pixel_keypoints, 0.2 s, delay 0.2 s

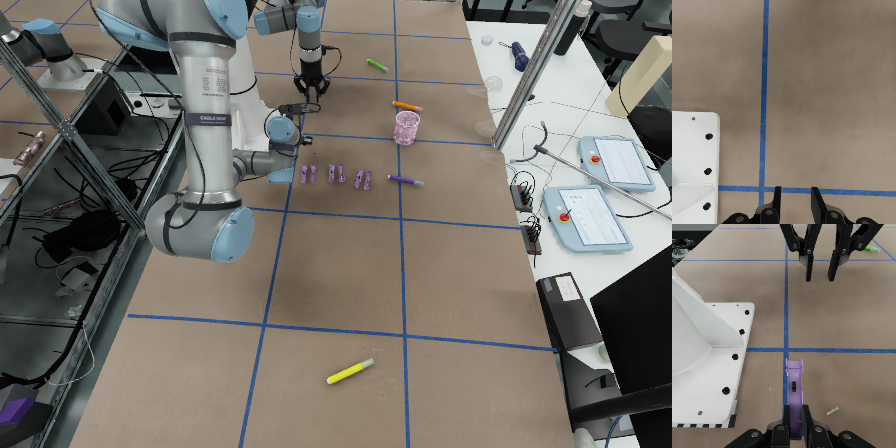R -144 -303 1329, 5 -10 99, 100 8 -4, 16. L -89 -485 1392, 0 56 83, 100 7 -5, 32. Camera 1005, 1 -56 -83

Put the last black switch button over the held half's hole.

R435411481441413483446414483 L480240557494283552468280554
